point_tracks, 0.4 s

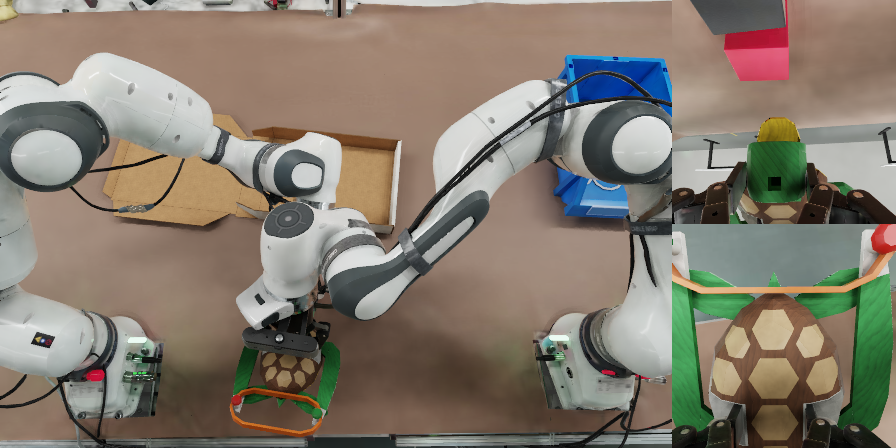R -86 243 857, -5 72 69, -99 -13 6, 47. L -71 170 933, -11 99 12, 99 12 -6, 50. Camera 1036, 0 -36 -93
0: (291.1, 312.9, 0.774)
1: (309.0, 350.9, 0.855)
2: (275.5, 345.9, 0.859)
10: (308.8, 248.8, 0.919)
11: (319.0, 306.3, 0.931)
12: (286.8, 302.0, 0.935)

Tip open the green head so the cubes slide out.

0: (285.6, 338.6, 0.757)
1: (297.1, 353.3, 0.863)
2: (284.2, 351.4, 0.864)
10: (307.7, 245.5, 0.917)
11: (308.0, 302.5, 0.925)
12: (294.0, 300.6, 0.926)
